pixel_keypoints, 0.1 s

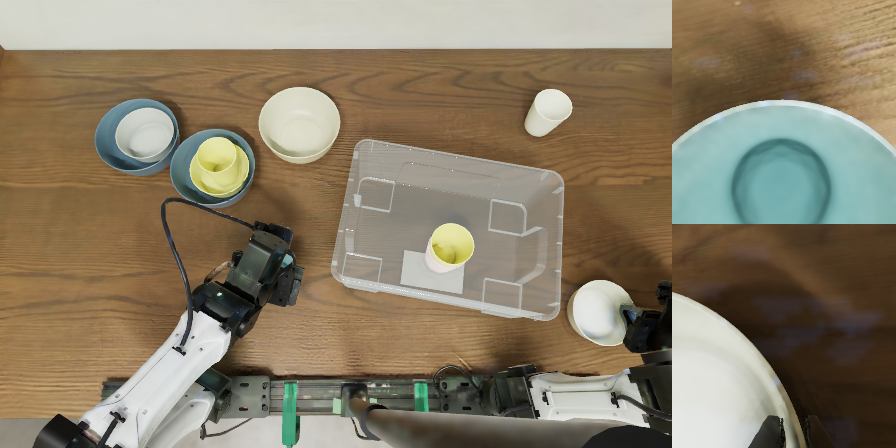R 547 163 867, -9 -34 94, 99 10 13, 8. L -113 83 857, 13 -17 98, 96 26 -9, 76. Camera 904, 1 -32 -95

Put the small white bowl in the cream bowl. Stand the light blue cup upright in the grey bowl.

R841684493787624493796625492 L419593492459572494419555492
